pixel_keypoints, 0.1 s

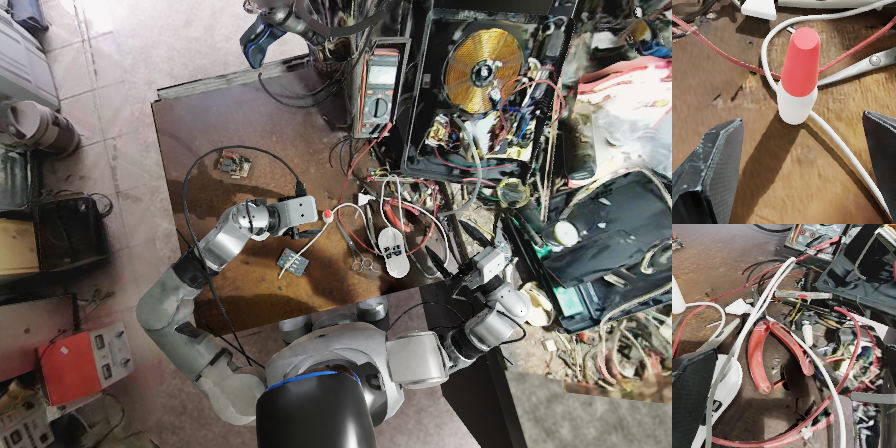R 225 26 601, -57 -75 33, 81 -58 9, 82. L -46 -16 637, 69 -5 72, 18 98 -10, 55. Camera 705, 1 -8 -100

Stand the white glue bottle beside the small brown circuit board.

R652590500 L436491512485515510479462511
